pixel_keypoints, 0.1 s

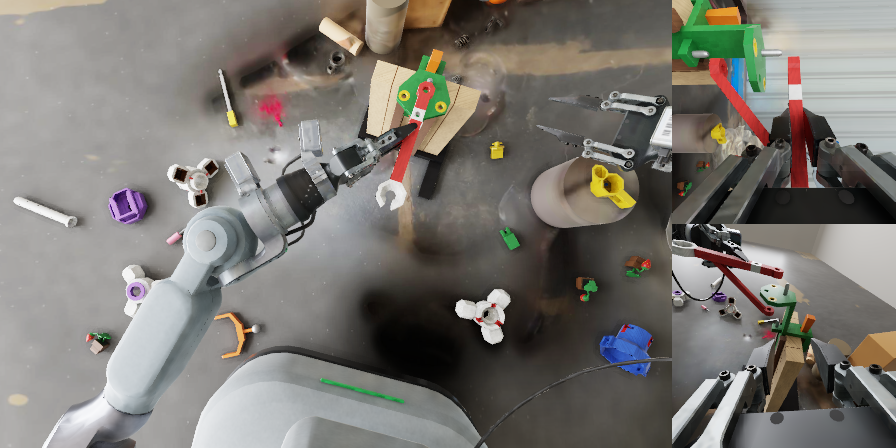R 290 -147 524, -83 -37 42, 28 -93 -25, 36. L 99 -127 527, 86 -51 0, -4 -7 -100, 12. Camera 967, -5 -7 -100

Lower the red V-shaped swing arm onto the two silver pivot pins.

R819374500706370501724303499 L500421500576350512575357489
